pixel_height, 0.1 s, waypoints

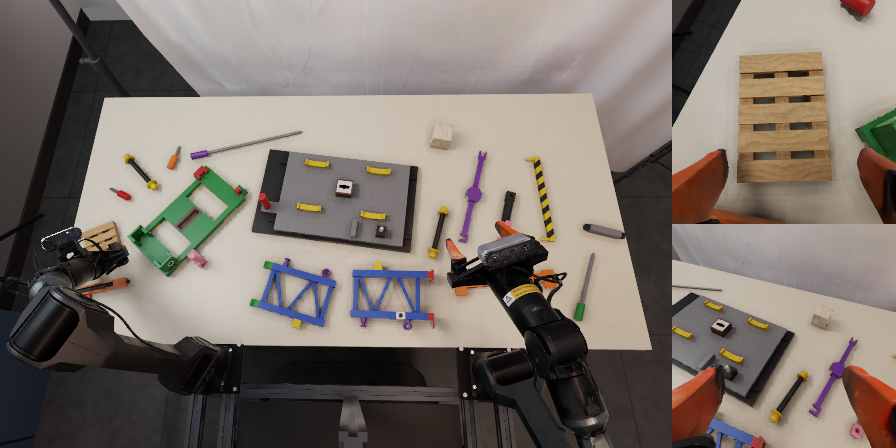R 227 690 214, -23 49 84, 96 -4 28, 91. L -589 931 247, -19 87 45, 92 1 38, 91. Camera 980, -3 94 33, 100 3 0

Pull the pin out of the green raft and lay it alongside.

R477238289501500500501 L113257065500497500460
